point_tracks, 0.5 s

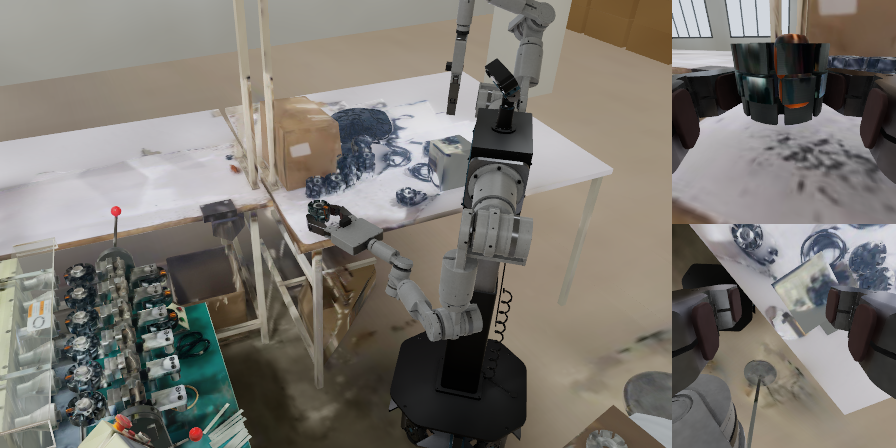R 450 -457 2292, -2 82 57, 26 -55 79, 101. L -68 -40 2276, -67 -38 63, 74 -36 57, 69. Base. Head 20 36. Camera 1394, 0 -83 -56
0: (456.3, 76.3, 2.223)
1: (450.4, 112.3, 2.244)
2: (453.8, 100.1, 2.340)
10: (339.3, 225.5, 2.200)
11: (326.9, 209.5, 2.301)
12: (309.4, 217.6, 2.251)
base: (0.000, 0.000, 0.000)
head: (0.350, 0.620)

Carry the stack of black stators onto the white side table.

0: (456.4, 76.3, 2.223)
1: (450.4, 112.3, 2.244)
2: (453.8, 100.1, 2.340)
10: (340.2, 231.8, 2.219)
11: (326.1, 216.4, 2.315)
12: (312.4, 222.8, 2.275)
head: (0.348, 0.620)
